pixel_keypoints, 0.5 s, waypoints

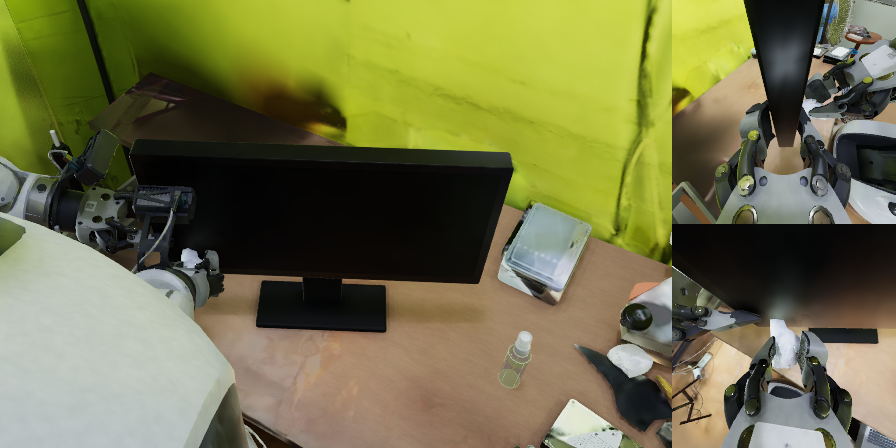R -187 61 882, 3 -17 99, 100 3 -3, 32. L -226 7 895, 98 17 11, -6 76 -64, 31. Camera 863, 0 -66 -76

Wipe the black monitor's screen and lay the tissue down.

R339597509348563508380565508 L244485500330526502338488498
